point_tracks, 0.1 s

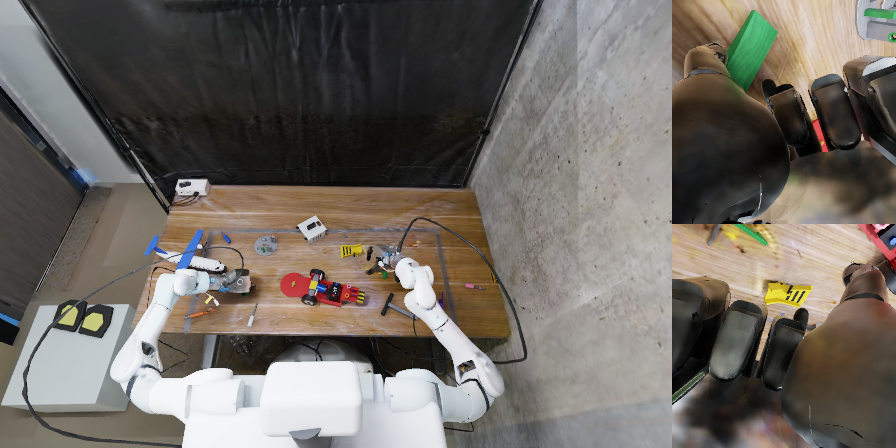R 124 157 1332, -36 55 75, -14 76 -63, 47, tips -32 -133 241, -29 -190 242, -7 -144 142, 13 -146 138, 32 -150 128. L -377 257 1443, -15 19 97, 94 -28 20, 41, tips -36 144 233, -37 196 234, -12 152 144, 5 158 133, 24 162 123. Camera 1373, 2 -55 -83
0: (383.9, 250.0, 1.242)
1: (369.9, 258.6, 1.353)
2: (368.4, 273.5, 1.311)
3: (-0.032, -0.133, 0.241)
4: (-0.029, -0.190, 0.242)
5: (-0.007, -0.144, 0.142)
6: (0.013, -0.146, 0.138)
7: (0.032, -0.150, 0.128)
10: (240.1, 286.6, 1.326)
11: (250.7, 284.7, 1.449)
12: (235.8, 289.5, 1.437)
13: (-0.036, 0.144, 0.233)
14: (-0.037, 0.196, 0.234)
15: (-0.012, 0.152, 0.144)
16: (0.005, 0.158, 0.133)
17: (0.024, 0.162, 0.123)

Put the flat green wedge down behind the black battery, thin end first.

0: (383.8, 250.0, 1.241)
1: (369.9, 258.3, 1.354)
2: (368.3, 273.8, 1.309)
10: (240.1, 286.1, 1.332)
11: (250.7, 284.2, 1.454)
12: (235.9, 288.9, 1.442)
